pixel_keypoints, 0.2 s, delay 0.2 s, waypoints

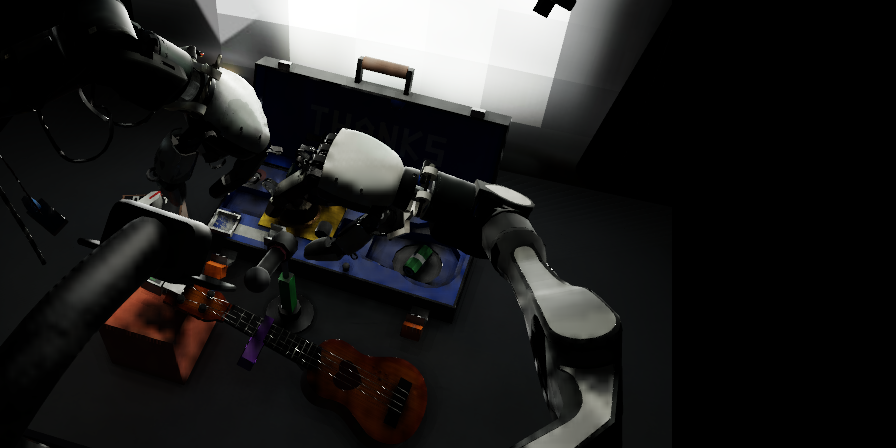R -49 5 995, -75 66 2, -65 -74 -18, 48, tips -48 -108 67, -47 -34 73, -30 -74 2, -42 -74 -12, -52 -71 -29. L -156 -35 940, -28 80 52, 77 -14 63, 34, tips 11 -98 78, 11 -39 79, 18 -73 14, 36 -72 6, 55 -70 -2. Camera 938, 0 -64 -77

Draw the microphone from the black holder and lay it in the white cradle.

R521435501454549497437520503t500505499i500495499 L386314500382450499343457502t500500500i500500500
